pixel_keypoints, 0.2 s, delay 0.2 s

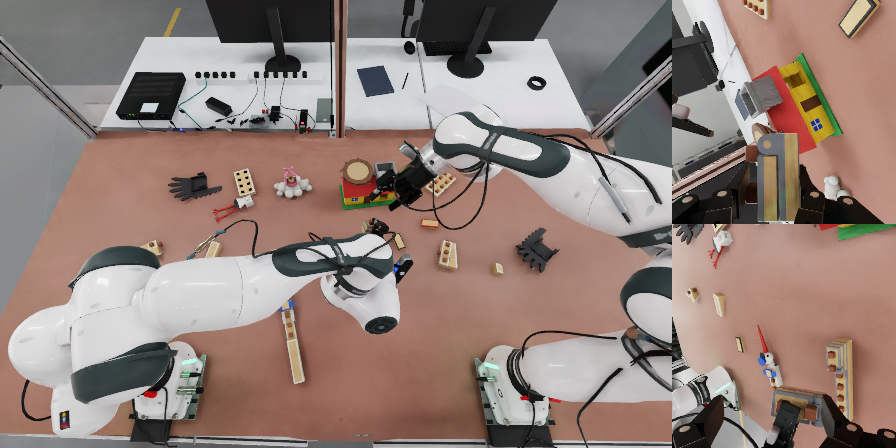R 132 -61 857, -65 54 53, 74 32 59, 83. L 110 10 881, 5 -56 82, -39 75 54, 43. Camera 1046, -1 -44 -90

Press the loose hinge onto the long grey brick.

R575431505531459501555479507 L530524511526485486532479510
